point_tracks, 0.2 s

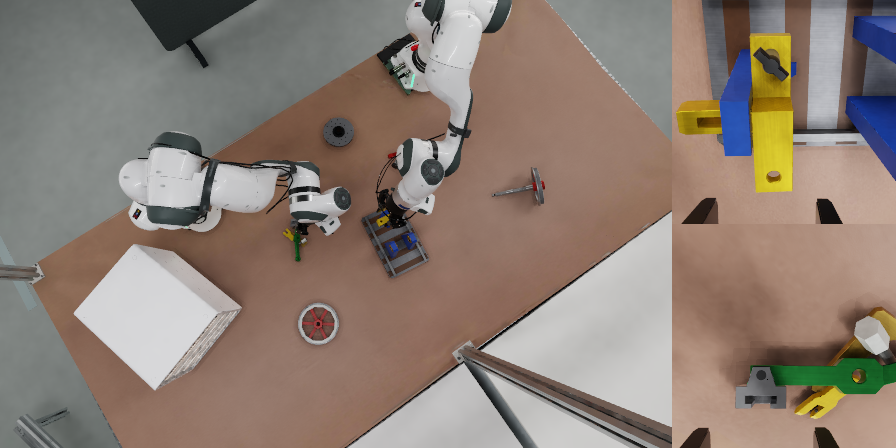R -147 -14 1421, -47 17 87, -7 97 -23, 54. L 167 -24 1320, -24 34 91, 44 87 -21, 52. Camera 1466, -1 -18 -98
0: (309.8, 214.2, 1.317)
1: (297.7, 210.7, 1.430)
2: (295.8, 230.0, 1.413)
10: (397.4, 203.9, 1.211)
11: (388.8, 226.3, 1.313)
12: (379.1, 208.2, 1.328)

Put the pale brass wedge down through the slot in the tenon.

0: (305.4, 216.0, 1.351)
1: (294.1, 212.4, 1.464)
2: (292.0, 231.2, 1.447)
10: (397.4, 203.9, 1.211)
11: (388.8, 226.4, 1.313)
12: (379.0, 208.2, 1.328)
